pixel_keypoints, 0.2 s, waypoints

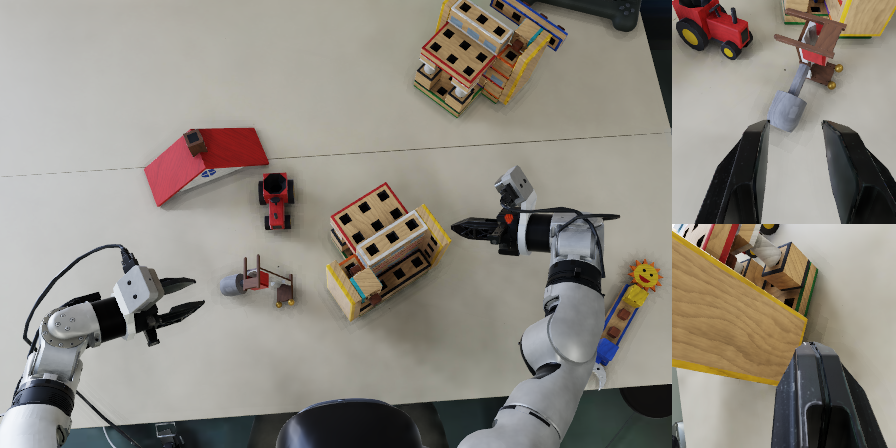R 182 5 933, -86 -6 50, 48 -38 79, 0. L -200 97 881, 79 -22 57, 47 82 -34, 30. Camera 950, 0 -31 -95

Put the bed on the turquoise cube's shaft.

R705513500620509500624501500 L273608494363615502352563503
